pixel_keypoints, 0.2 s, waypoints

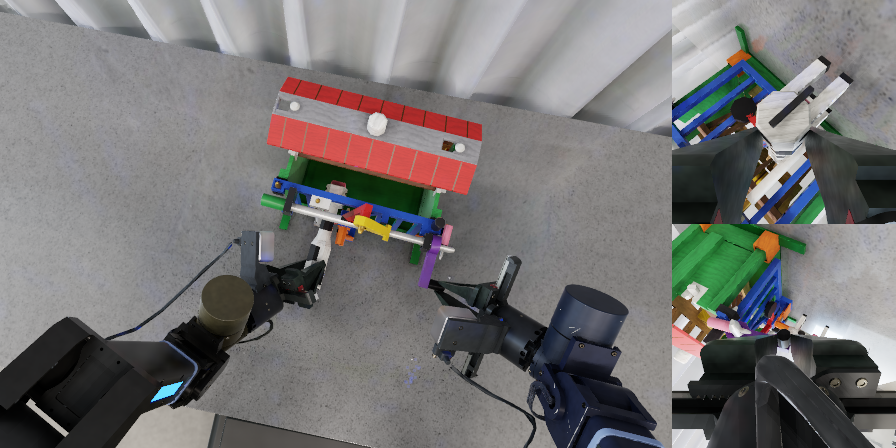R 148 90 613, -59 -39 71, -24 92 30, 13. L -36 66 694, 67 -42 61, -68 -2 73, 32. Camera 768, 1 -21 -98

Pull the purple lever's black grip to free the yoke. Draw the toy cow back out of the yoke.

R684671499608588500604606494 L416623471473557455482559488
